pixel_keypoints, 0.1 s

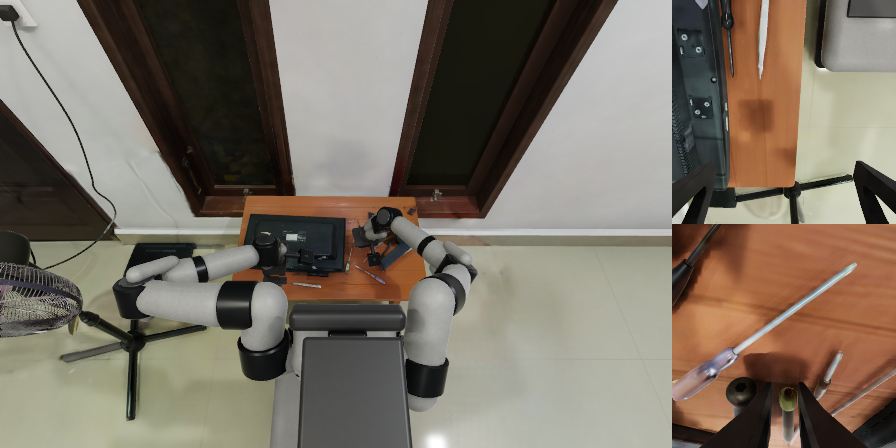R 107 66 1362, -5 31 95, -98 17 -10, 17. L -176 146 1139, -2 55 83, 1 83 -55, 89. Camera 1191, 1 -54 -84

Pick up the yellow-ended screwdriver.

R533513502535525502522529501
